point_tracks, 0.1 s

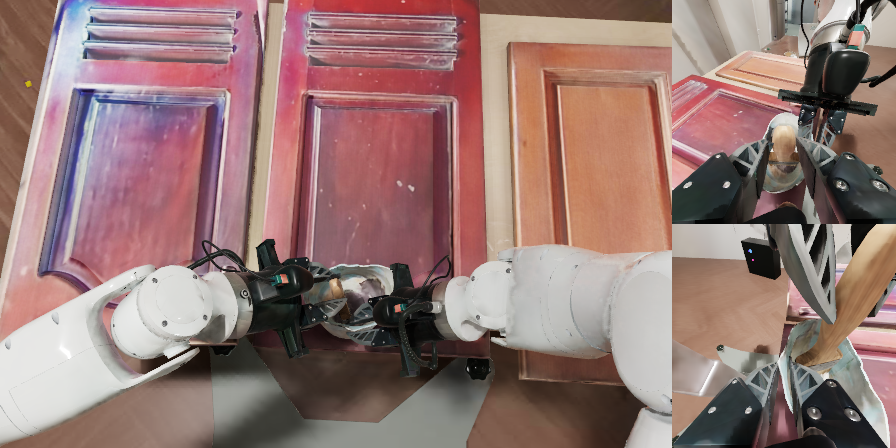R 33 147 871, -71 26 66, -7 -95 30, 8. L -4 88 814, 73 -2 69, 31 90 -30, 27. Camera 1001, 0 -29 -96
0: (427.1, 313.5, 0.792)
1: (359.8, 337.8, 0.866)
2: (358.2, 317.7, 0.875)
10: (259.2, 299.8, 0.731)
11: (338.3, 307.3, 0.806)
12: (327.4, 273.9, 0.821)

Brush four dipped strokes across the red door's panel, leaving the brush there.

0: (427.1, 313.7, 0.791)
1: (359.7, 336.4, 0.867)
2: (358.3, 319.1, 0.874)
10: (261.7, 301.2, 0.747)
11: (336.0, 297.8, 0.827)
12: (331.3, 284.0, 0.833)
